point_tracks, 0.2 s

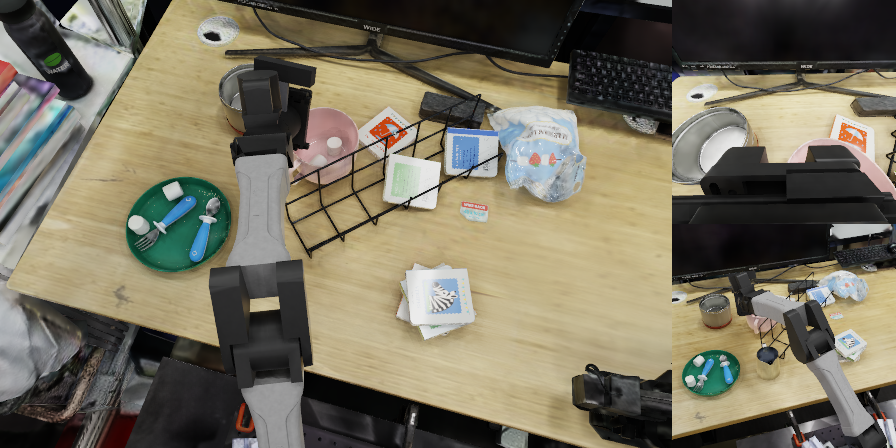R -69 -178 841, 25 -50 83, 96 25 -13, 12. Camera 753, 0 -41 -91
0: (276.1, 152.4, 0.742)
1: (290.9, 126.5, 0.843)
2: (307.3, 130.4, 0.839)

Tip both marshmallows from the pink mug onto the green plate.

0: (271.0, 146.9, 0.735)
1: (290.2, 123.7, 0.837)
2: (300.4, 126.1, 0.834)
